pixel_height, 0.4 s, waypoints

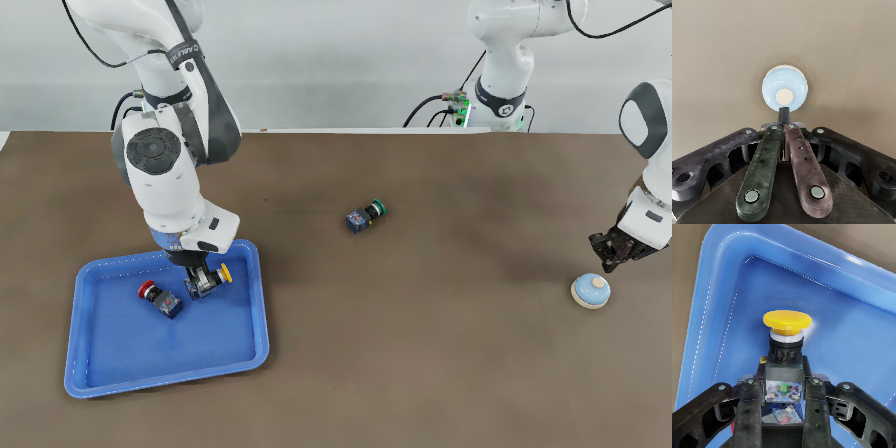R -235 838 475, -2 100 0, 52 1 -85, 33. L 484 781 486, -1 100 1, -100 -1 -7, 0. Camera 874, 1 81 59, 100 -1 0

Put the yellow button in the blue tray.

R202286025501498497467 L609265093500500500501
